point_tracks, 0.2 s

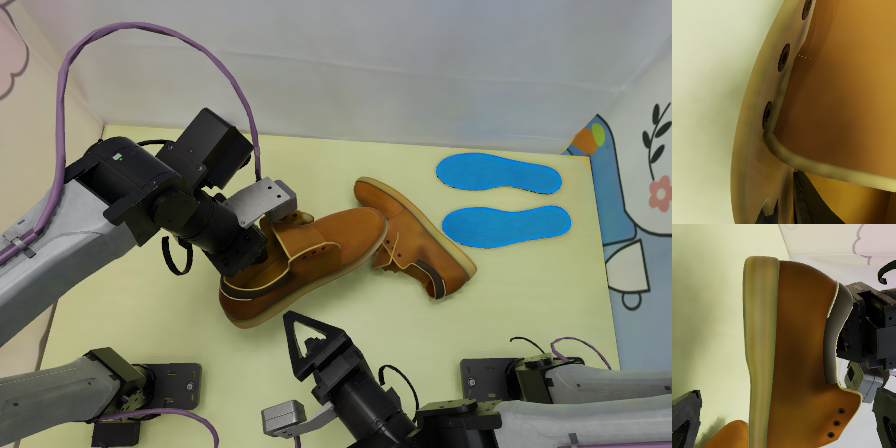R -40 139 503, -63 -56 53, -20 -55 -81, 90. L -111 43 568, 34 38 86, 64 57 -51, 6. Camera 728, 1 -29 -96
0: (369.3, 412.7, 0.439)
1: (315.0, 348.0, 0.547)
2: (291.8, 319.3, 0.458)
10: (204.4, 222.0, 0.464)
11: (262.6, 260.0, 0.561)
12: (252.4, 248.6, 0.574)

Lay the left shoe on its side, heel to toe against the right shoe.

0: (363.8, 404.1, 0.438)
1: (307.6, 345.5, 0.546)
2: (284.3, 312.9, 0.459)
10: (204.4, 222.0, 0.464)
11: (261.3, 258.6, 0.562)
12: (253.6, 250.0, 0.573)
